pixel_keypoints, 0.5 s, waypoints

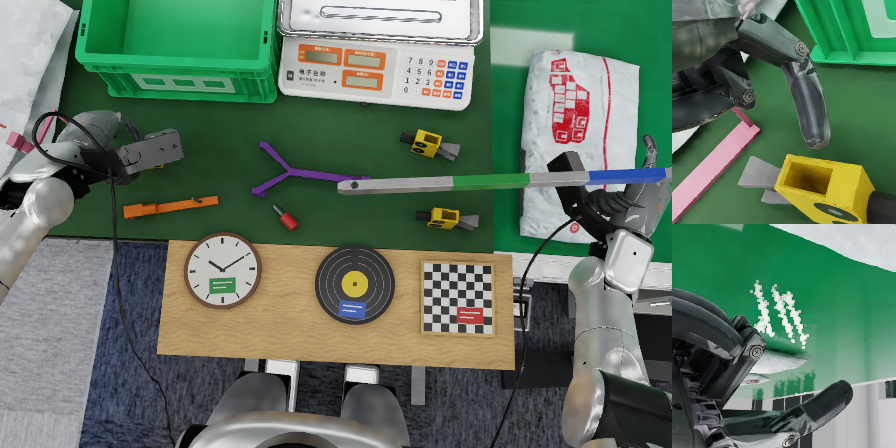R 449 -99 872, 10 -45 89, 74 -56 -36, 104, tips 84 84 130, 71 184 127, 26 100 80, 22 99 84, 8 124 87. L -326 -114 883, 17 18 97, 10 97 -20, 39, tips 42 -128 120, 24 -144 148, -11 -109 87, -17 -112 85, -26 -133 88. Camera 908, 0 -20 -98

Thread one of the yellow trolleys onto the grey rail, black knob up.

L266358529309424525308370525t500499499i500501500
